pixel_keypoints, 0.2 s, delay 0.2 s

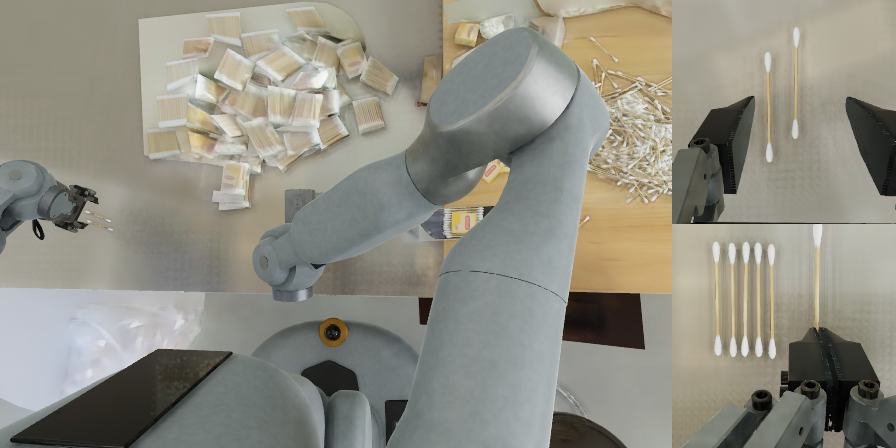R -16 9 894, 17 -12 98, 99 0 -17, 3. L -560 -25 992, -18 9 98, 36 -92 15, 52. Camera 850, -17 -23 -96

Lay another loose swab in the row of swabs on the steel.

R475523523484510519492510521 L238477524262477518256496524
